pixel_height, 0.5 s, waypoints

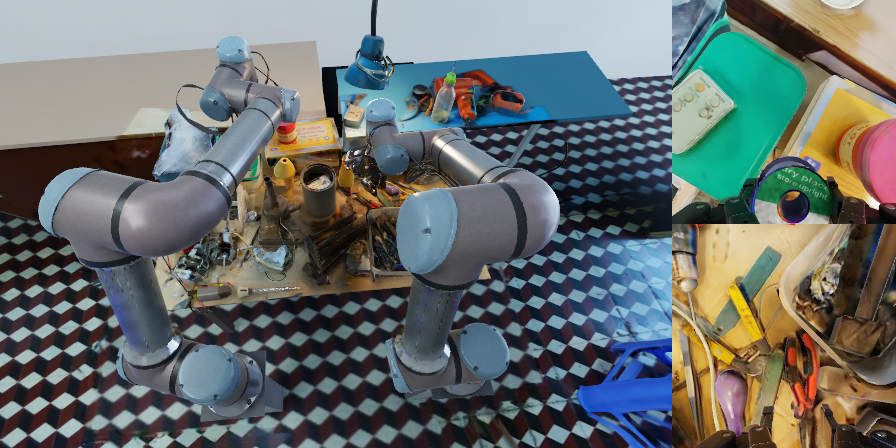R 129 910 664, 7 100 -6, -69 0 -73, 40. L -240 794 783, 1 100 8, 80 -6 60, 57. Camera 1006, -1 86 50, 100 1 0

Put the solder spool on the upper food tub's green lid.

R368196048500500500501 L226122214500488500460
